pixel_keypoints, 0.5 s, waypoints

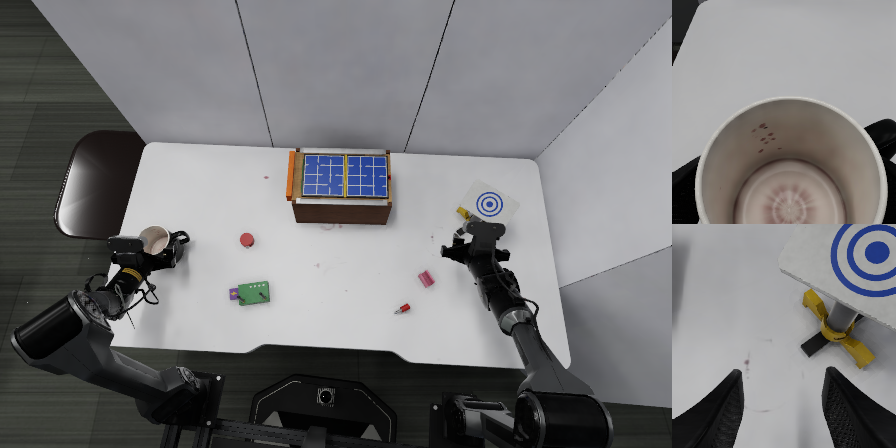R 308 36 902, 4 -39 92, 100 6 -2, 43. L -459 48 976, 6 -54 84, 100 7 -2, 88. Camera 996, 0 -38 -93

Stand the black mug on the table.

R645559500615521500644524500 L299575506336529504309526503
